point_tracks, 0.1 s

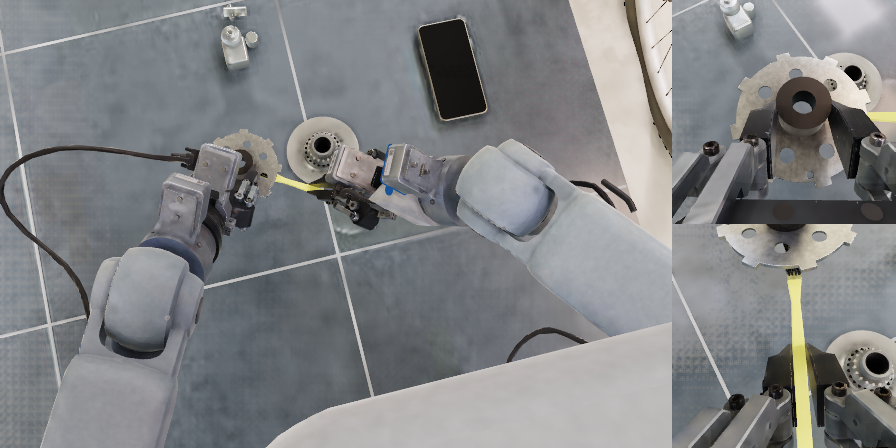R -27 -44 1117, -67 -4 75, 26 -95 18, 9. L -116 -71 1082, 20 -48 86, 96 29 -6, 31. Camera 1196, 0 -21 -98
0: (382.2, 190.1, 1.028)
1: (311.4, 200.0, 1.115)
2: (317.7, 177.9, 1.120)
10: (208.5, 211.8, 0.980)
11: (260.4, 171.7, 1.081)
12: (220.0, 159.7, 1.084)

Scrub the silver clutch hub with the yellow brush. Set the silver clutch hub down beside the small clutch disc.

0: (381.9, 188.9, 1.028)
1: (312.4, 194.3, 1.116)
2: (316.9, 179.3, 1.119)
10: (208.5, 211.9, 0.980)
11: (248.0, 168.0, 1.082)
12: (232.3, 163.3, 1.083)
